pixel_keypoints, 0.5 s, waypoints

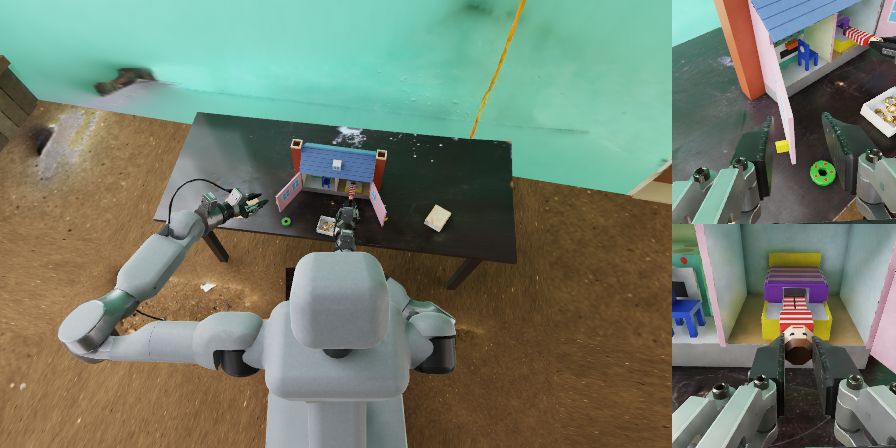R 58 -95 1414, 14 -76 63, 99 12 -8, 20. L -255 -89 1269, 60 -31 74, 72 62 -32, 31. Camera 1274, 1 -47 -88

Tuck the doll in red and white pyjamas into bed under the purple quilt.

R512495506512460505519461506 L400476500433470499422455501
